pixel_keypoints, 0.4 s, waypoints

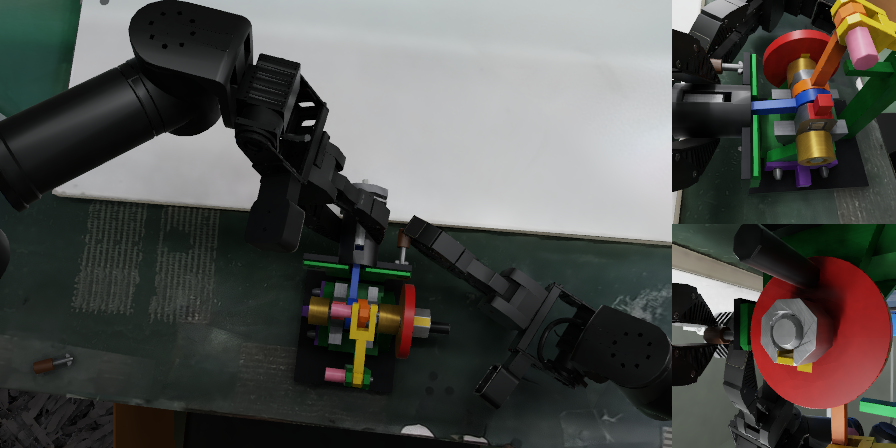R 101 9 843, -80 -58 11, 0 -18 -98, 16. L 29 10 840, 45 46 77, -86 0 51, 50. Camera 893, 0 -19 -98

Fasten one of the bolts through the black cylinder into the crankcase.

R656597500577515491579512509 L478441500513512487533513513
